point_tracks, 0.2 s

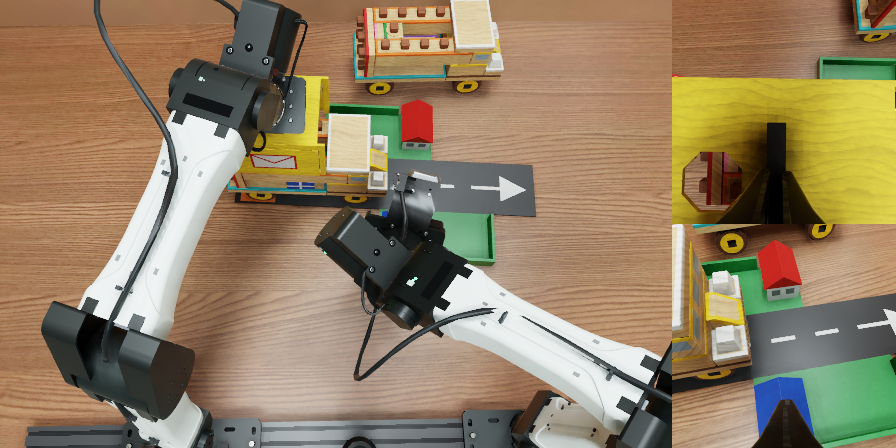R 97 -14 789, 19 -48 86, 97 22 -9, 0. L -85 -157 747, 2 -20 98, 100 4 -2, 9. Camera 908, 1 -34 -94
0: (397.7, 259.4, 0.686)
1: (398.6, 212.1, 0.790)
2: (412.7, 215.2, 0.789)
10: (257.1, 104.4, 0.630)
11: (282.5, 105.7, 0.747)
12: (260.8, 104.9, 0.747)

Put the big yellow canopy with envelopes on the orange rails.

0: (397.8, 259.4, 0.687)
1: (398.7, 212.1, 0.790)
2: (412.7, 215.3, 0.789)
10: (256.9, 107.0, 0.632)
11: (278.8, 107.4, 0.750)
12: (263.8, 106.9, 0.750)
